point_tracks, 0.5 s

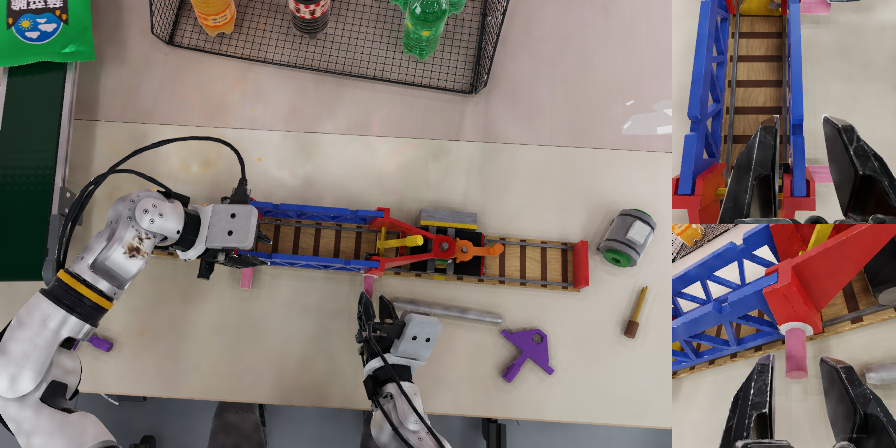R 51 104 808, -17 -74 65, 86 21 46, 24. L -96 36 772, 71 25 66, -9 96 -27, 23. Camera 850, 0 -26 -97
0: (393.6, 381.1, 0.731)
1: (359.7, 297.9, 0.798)
2: (386.9, 302.8, 0.819)
10: (181.1, 228.8, 0.693)
11: (260.4, 267.7, 0.767)
12: (264.5, 235.3, 0.778)

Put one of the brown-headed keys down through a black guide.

0: (397.4, 394.1, 0.715)
1: (362.0, 308.5, 0.783)
2: (389.9, 313.2, 0.803)
10: (181.1, 228.8, 0.693)
11: (260.4, 268.0, 0.766)
12: (264.6, 234.9, 0.778)
